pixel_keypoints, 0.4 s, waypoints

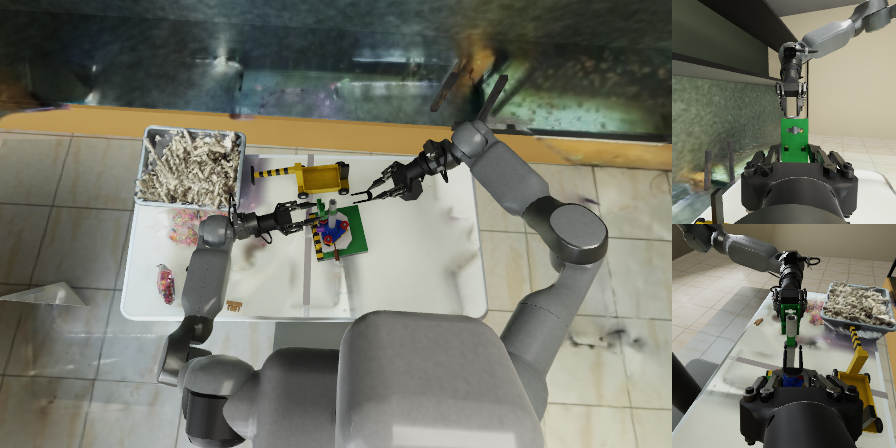R 101 -85 1169, -75 40 53, -28 -91 29, 31. L -50 -37 1180, 97 -23 11, 25 92 -29, 40. Camera 1388, 1 -31 -95

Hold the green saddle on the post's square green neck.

R571426500536460504535450496 L442495503485485507483476497
